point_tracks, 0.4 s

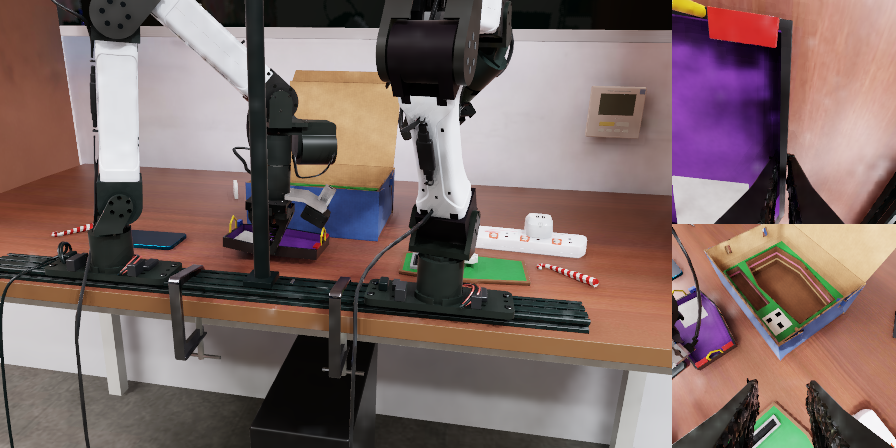R 131 -155 973, -47 46 75, 78 -19 60, 29. L -110 38 978, -6 95 29, -13 28 -95, 4. Camera 367, 1 -95 -31
0: (459.6, 85.7, 0.883)
1: (404.1, 132.7, 0.958)
2: (424.4, 130.1, 0.988)
10: (272.9, 176.7, 0.942)
11: (269.1, 248.6, 0.966)
12: (272.4, 244.2, 0.989)

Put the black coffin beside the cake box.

0: (459.6, 85.7, 0.883)
1: (404.2, 132.8, 0.959)
2: (424.4, 130.2, 0.988)
10: (282.4, 179.3, 0.945)
11: (282.2, 250.5, 0.973)
12: (284.7, 246.4, 0.992)
